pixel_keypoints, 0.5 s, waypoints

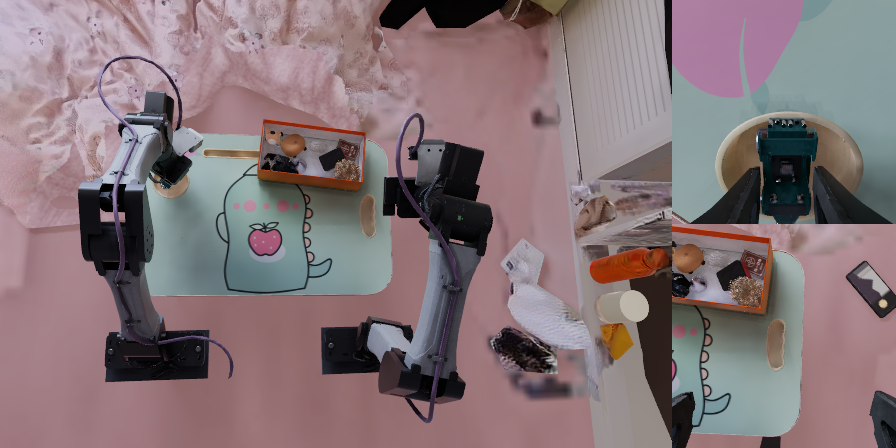R 142 -63 925, -16 -24 96, 99 -2 16, 90. L -381 -118 1158, -13 24 96, 83 56 -3, 26. Camera 1164, 13 -23 -96

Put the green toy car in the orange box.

L331384464346418468339412467
